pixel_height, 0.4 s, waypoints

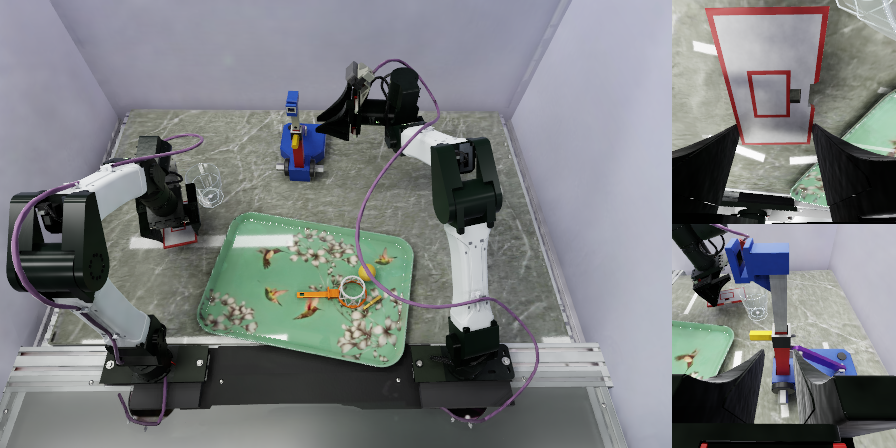R -24 677 692, -100 0 4, 4 0 100, 30. L -354 826 486, -6 97 24, 97 0 25, 76. Camera 878, 1 85 53, 100 -1 0

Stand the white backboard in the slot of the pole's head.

R321122201500500500501 L176230067500501500486
